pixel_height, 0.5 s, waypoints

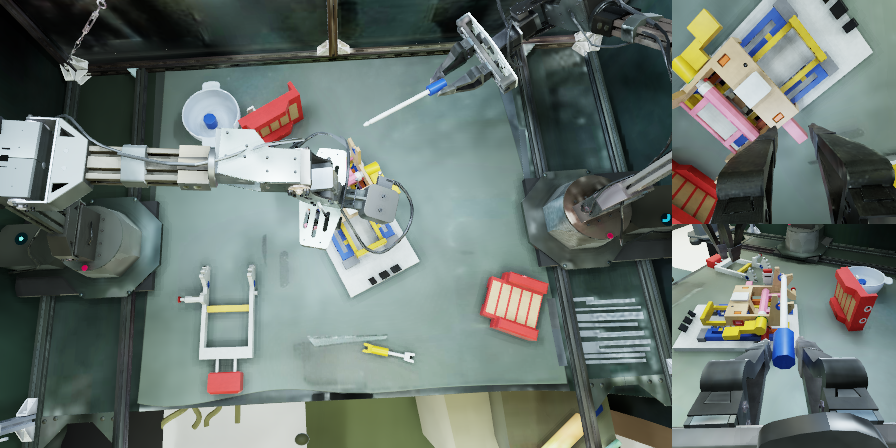R 179 673 435, -80 41 -43, -47 1 88, 18. L -11 702 205, 20 98 4, -19 7 -98, 25. Camera 861, -1 97 26, 100 1 0

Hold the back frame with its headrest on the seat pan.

R437106127497502506482 L314253159506526516501
